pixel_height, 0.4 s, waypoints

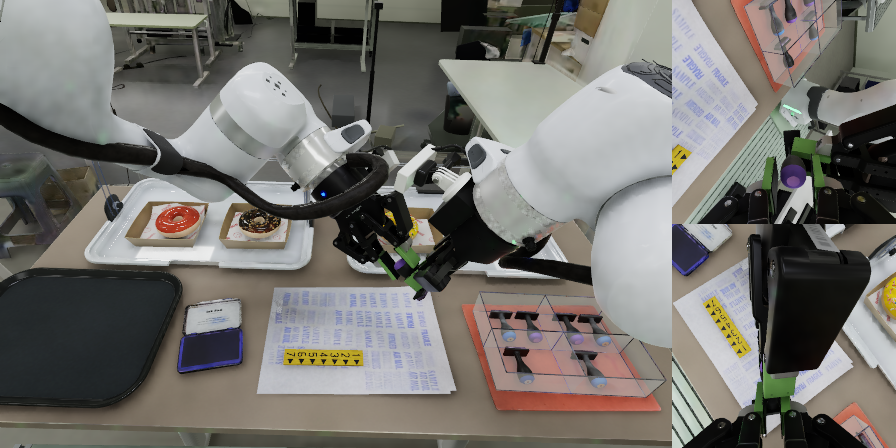R 129 397 373, -37 89 25, 56 0 83, 15. L 107 388 390, 66 57 -50, 56 -81 -17, 34. Camera 573, 2 63 78, 100 -3 0

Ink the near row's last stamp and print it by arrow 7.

R418278176500500500514 L402264186500500500466
